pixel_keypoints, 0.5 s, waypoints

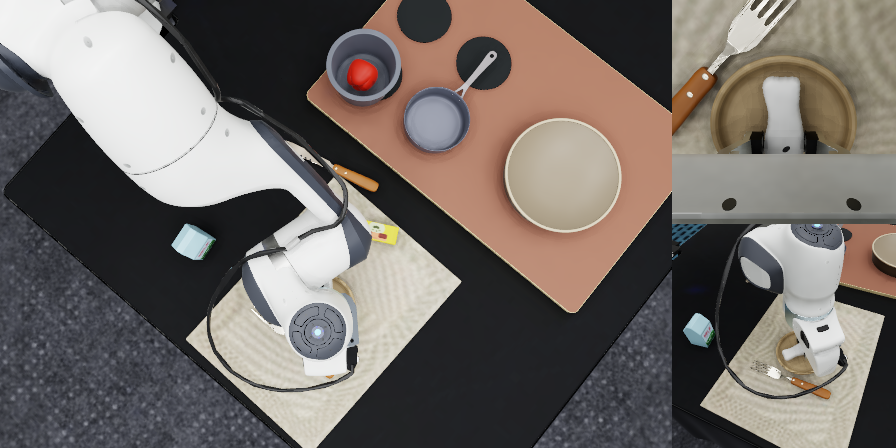R -21 151 840, 0 8 100, -7 -99 8, 33. Camera 880, -1 -9 -100

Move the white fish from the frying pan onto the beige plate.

R486638503490653502487599504
